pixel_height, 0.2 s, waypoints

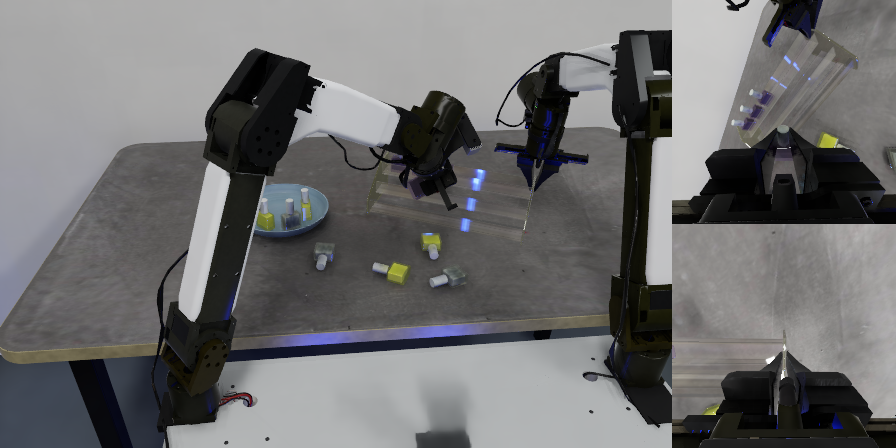R 390 501 932, 7 98 18, 93 0 -38, 4. L 179 444 863, 31 63 71, 35 61 -71, 15. Camera 581, 0 53 85, 100 1 0

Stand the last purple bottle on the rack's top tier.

R533186079500500500496 L443164150503488478485
